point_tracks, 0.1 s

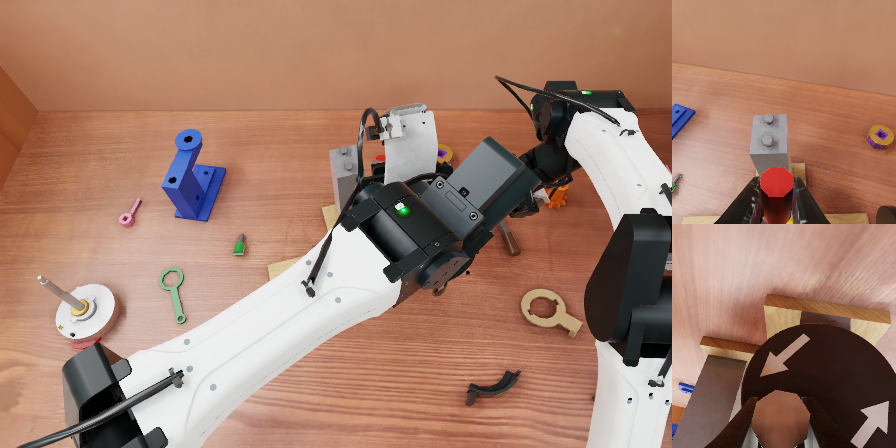R 221 -28 743, -53 41 75, 24 91 -33, 21. L 58 -69 554, -20 -51 84, 98 -17 13, 13. Camera 754, -6 -49 -87
0: (533.3, 170.4, 0.654)
1: (466.8, 195.6, 0.750)
2: (475.3, 218.0, 0.736)
10: (417.4, 215.9, 0.453)
11: (396.2, 165.2, 0.556)
12: (370.0, 169.5, 0.551)

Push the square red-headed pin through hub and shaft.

0: (533.3, 170.4, 0.653)
1: (469.0, 201.2, 0.746)
2: (473.2, 212.3, 0.740)
10: (433.4, 220.6, 0.474)
11: (407.2, 163.3, 0.569)
12: (391.8, 166.7, 0.568)
